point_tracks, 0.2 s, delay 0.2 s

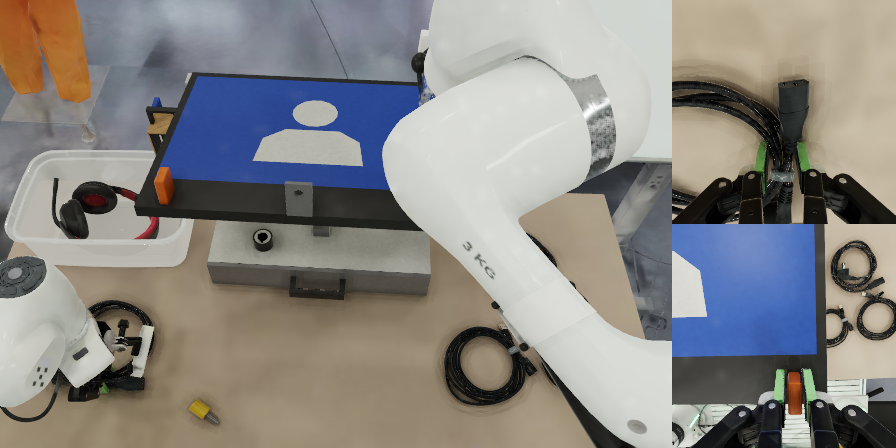R 120 -38 694, 1 39 92, 100 6 -3, 14. L -398 263 1034, 1 57 82, 0 82 -57, 25. Camera 1009, 0 -58 -82
0: (459.2, 136.0, 0.583)
1: (425.7, 190.2, 0.694)
2: (455.1, 191.8, 0.693)
10: (77.9, 350.1, 0.935)
11: (99.9, 391.4, 1.021)
12: (105.6, 365.9, 1.047)

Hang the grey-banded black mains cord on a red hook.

0: (459.2, 136.0, 0.583)
1: (431.6, 190.5, 0.694)
2: (449.2, 191.5, 0.694)
10: (69.3, 338.3, 0.900)
11: (94.5, 374.3, 0.993)
12: (97.2, 362.7, 1.005)
